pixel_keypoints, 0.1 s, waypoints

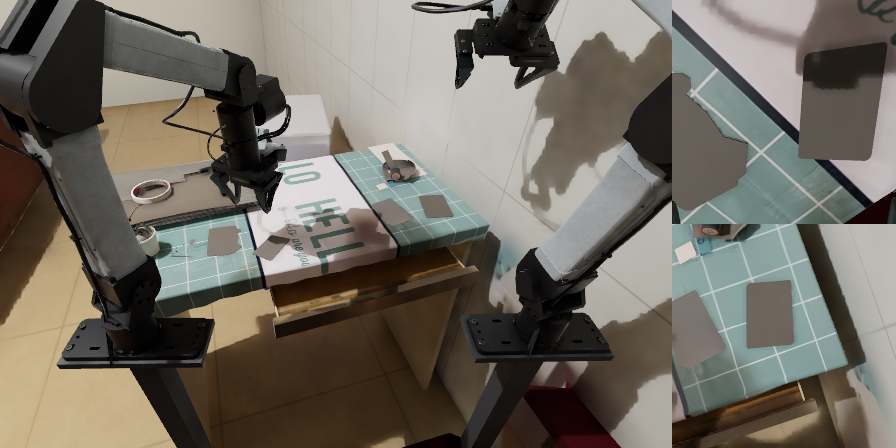R 252 -238 619, -3 37 93, 100 0 3, 98. L -163 -44 724, -1 75 66, 91 27 -30, 68. Camera 521, 1 -79 -62

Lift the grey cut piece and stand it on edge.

L416396516442487509406471508
